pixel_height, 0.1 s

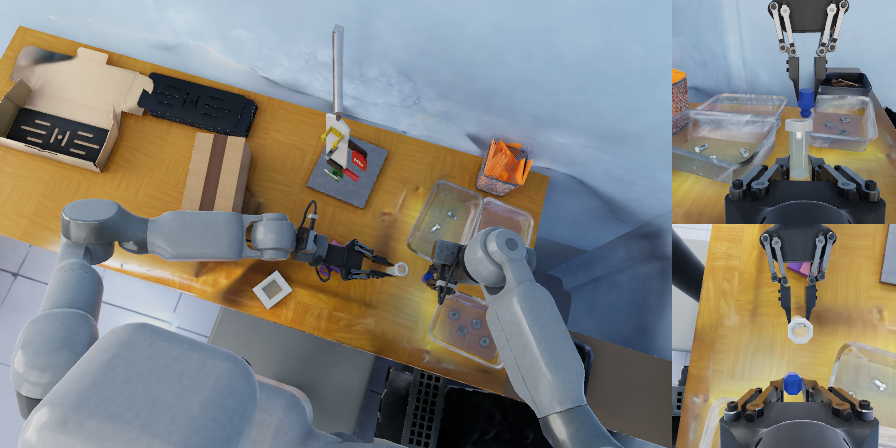R 201 1150 210, -20 98 5, 18 -1 98, 21. L 126 1196 235, 92 36 -16, -17 0 -98, 22. Camera 1282, 0 96 28, 100 0 0

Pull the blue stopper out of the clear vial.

R424285077498499501479 L392271087500500500478
